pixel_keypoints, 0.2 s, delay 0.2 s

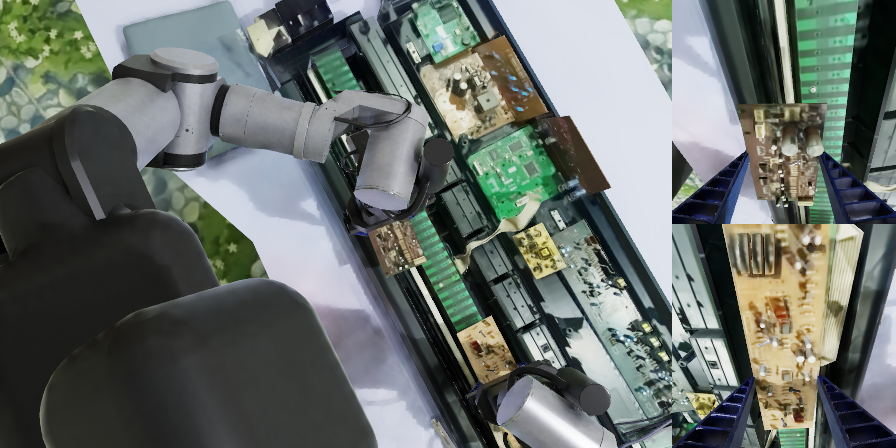R 248 231 1116, 3 5 100, -91 42 1, 62. L 80 -2 1150, 3 25 97, 93 -36 7, 69. Camera 1227, 0 -17 -99

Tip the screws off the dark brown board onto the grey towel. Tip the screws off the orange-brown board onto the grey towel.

R677741500673714500648730500 L546456502558481500529498503
